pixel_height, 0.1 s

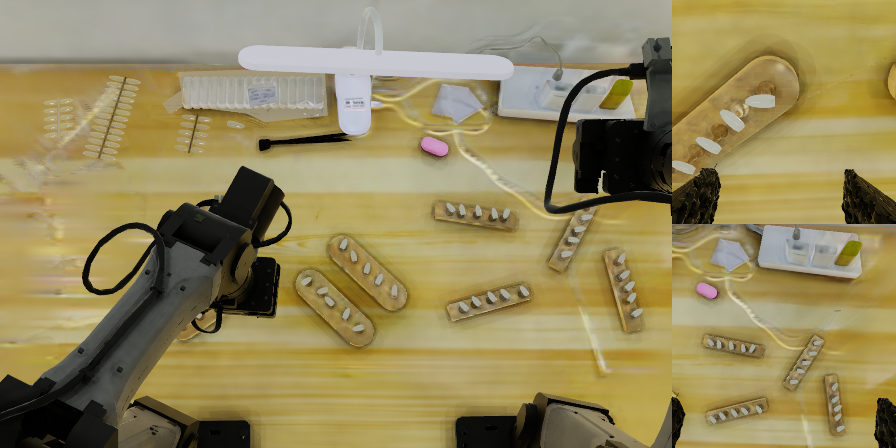R 289 659 281, -1 89 46, 100 0 2, 94. L -123 902 180, 0 100 -2, 100 0 -7, 61. Camera 967, 0 96 30, 100 0 0

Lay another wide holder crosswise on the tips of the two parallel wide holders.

R627150308 L222301069501533500501
